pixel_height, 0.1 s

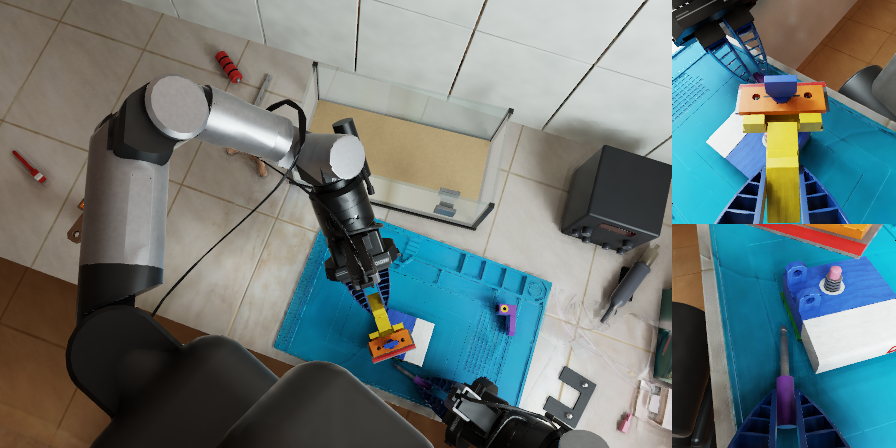R 160 1044 -3, -66 60 45, 56 0 83, 12. L 68 968 132, 31 60 -74, -94 9 -33, 21. Camera 1055, 0 96 27, 100 0 0

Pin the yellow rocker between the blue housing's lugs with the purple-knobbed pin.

R427386011500500500488 L393312103510533502479
